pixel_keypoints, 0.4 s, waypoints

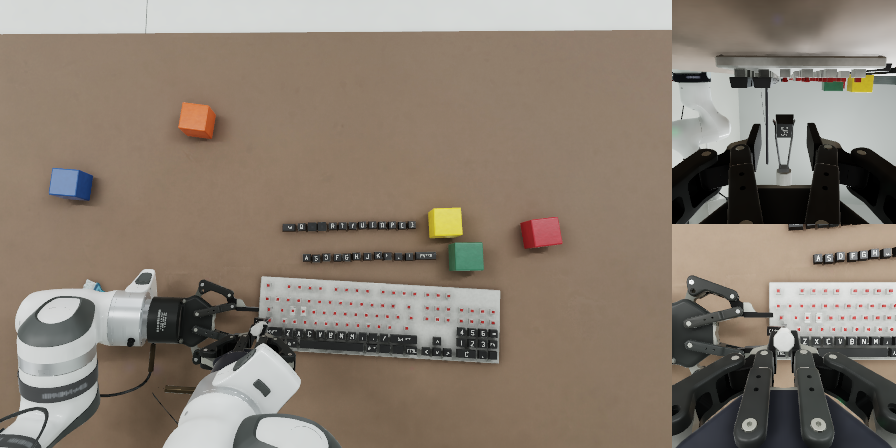R -118 168 705, 2 -24 97, 100 6 -1, 15. L -144 168 786, 98 7 17, 5 -99 11, 42. Camera 867, 0 -11 -99

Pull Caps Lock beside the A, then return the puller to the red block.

R406730502417664502430665502 L346642498420617493417677492
